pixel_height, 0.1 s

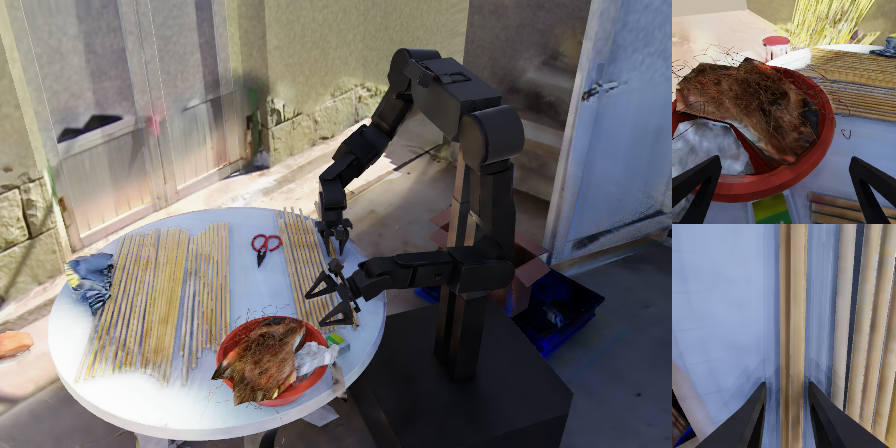R -4 1224 1643, 4 97 -25, -98 -1 -20, 33. L -46 1097 1248, -87 37 -32, -35 -1 94, 99. Camera 1241, 0 56 83, 100 0 0

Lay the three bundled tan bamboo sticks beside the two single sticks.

R336244047500500499522 L316308145
